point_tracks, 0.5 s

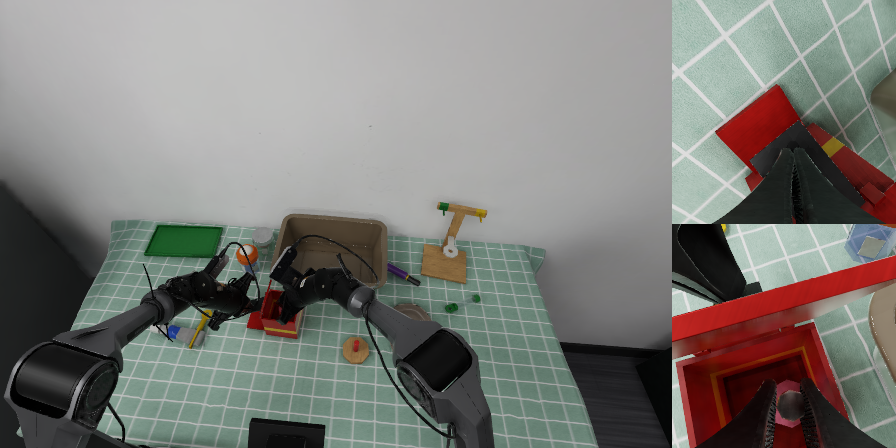R -127 182 863, -54 32 77, 42 -69 58, 15. L -215 196 870, 28 34 90, 58 -81 13, 0. Camera 872, 1 -65 -76
0: (307.5, 290.9, 0.770)
1: (279.6, 305.7, 0.853)
2: (287.0, 294.0, 0.873)
10: (219.4, 297.1, 0.763)
11: (250.0, 301.6, 0.872)
12: (245.0, 308.4, 0.869)

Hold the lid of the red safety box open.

0: (306.1, 294.0, 0.775)
1: (280.0, 305.4, 0.862)
2: (284.2, 298.6, 0.874)
10: (219.3, 297.1, 0.763)
11: (249.9, 301.6, 0.872)
12: (244.9, 308.5, 0.869)
